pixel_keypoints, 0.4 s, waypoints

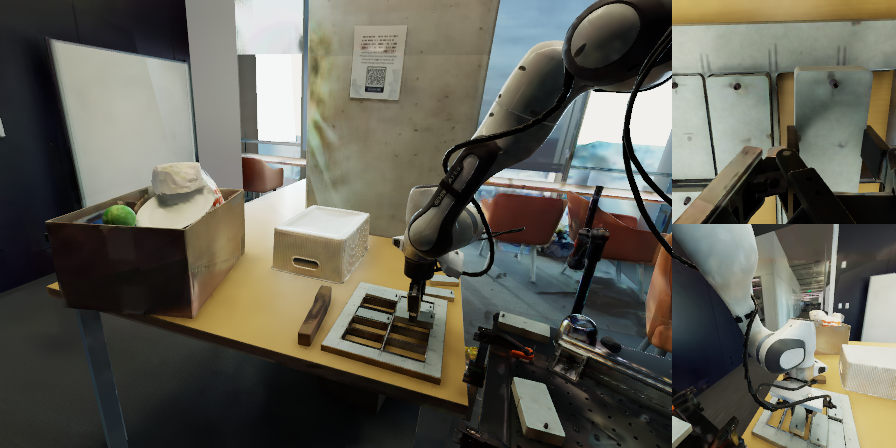R 210 240 870, -1 96 29, -36 27 -89, 49. Camera 559, 5 -95 -32

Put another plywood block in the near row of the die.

R580573516577628497576637539
